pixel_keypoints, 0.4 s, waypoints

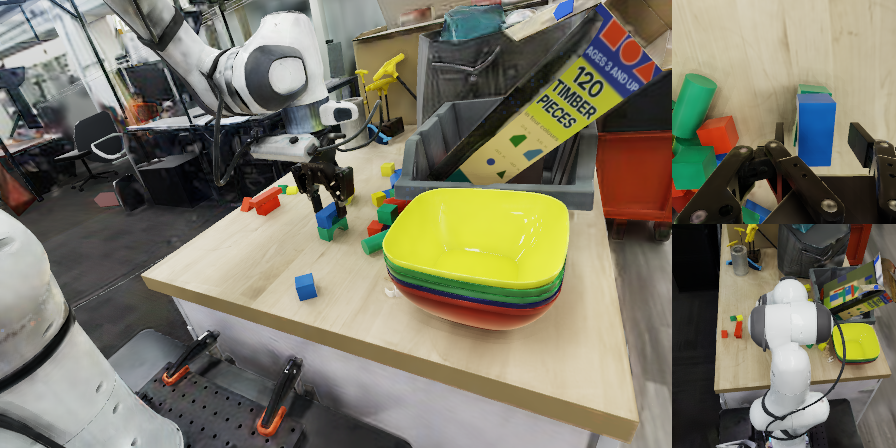R -12 -27 691, 20 86 48, -76 -17 62, 60. Camera 356, -19 -86 -48

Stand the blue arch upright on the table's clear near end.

R481397496502484515487480479
